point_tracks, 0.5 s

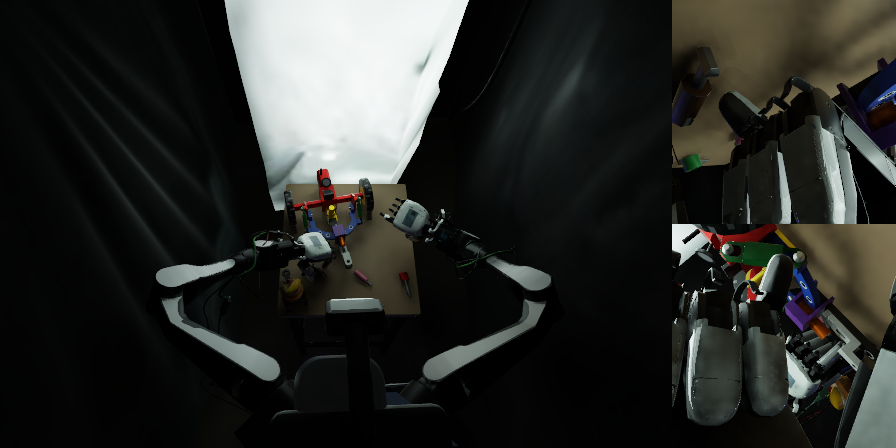R 198 0 1242, -51 44 74, 74 66 11, 65, tips 47 118 64, 48 28 72, 27 74 -2, 39 71 -18, 48 69 -36. L -52 147 1237, 38 78 49, 74 -58 34, 30, tips 33 -107 65, 36 -42 72, 25 -74 9, 40 -72 -4, 57 -69 -15. Camera 1163, 1 -49 -87
0: (423.4, 206.1, 1.153)
1: (388.3, 215.1, 1.237)
2: (407.8, 232.9, 1.247)
3: (0.047, 0.118, 0.064)
4: (0.048, 0.028, 0.072)
5: (0.027, 0.074, -0.002)
6: (0.039, 0.071, -0.018)
7: (0.048, 0.069, -0.036)
10: (303.6, 241.7, 1.178)
11: (325.6, 265.7, 1.245)
12: (313.7, 275.4, 1.228)
13: (0.033, -0.107, 0.065)
14: (0.036, -0.042, 0.072)
15: (0.025, -0.074, 0.009)
16: (0.040, -0.072, -0.004)
17: (0.057, -0.069, -0.015)

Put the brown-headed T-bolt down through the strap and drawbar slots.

0: (423.5, 206.1, 1.153)
1: (387.8, 214.6, 1.237)
2: (408.4, 233.4, 1.247)
4: (0.048, 0.029, 0.072)
10: (303.6, 243.2, 1.187)
11: (324.4, 267.9, 1.252)
12: (314.8, 275.7, 1.238)
13: (0.033, -0.105, 0.065)
